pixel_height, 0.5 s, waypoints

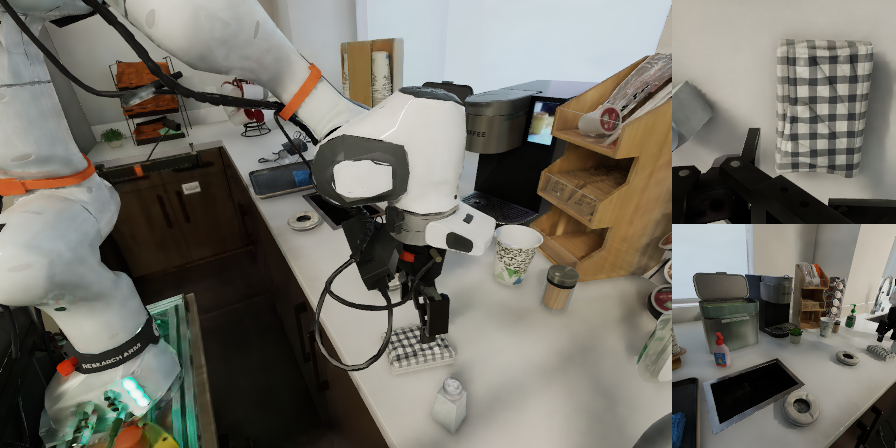R 93 404 381, -1 100 0, -15 0 99, 88. Camera 484, -4 49 87, 100 9 0

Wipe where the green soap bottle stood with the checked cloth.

R418343025500500499501
